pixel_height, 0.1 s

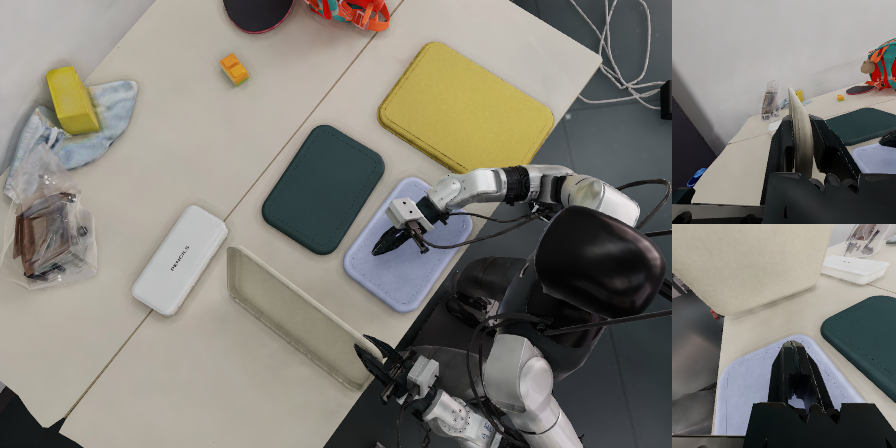R 75 1153 232, -77 32 -56, -51 22 83, 0. L 43 1013 56, -75 -17 64, 59 27 76, 16. Camera 1217, 0 97 24, 100 0 0

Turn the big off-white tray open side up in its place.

R377249069499500502500 L367340187480499512484
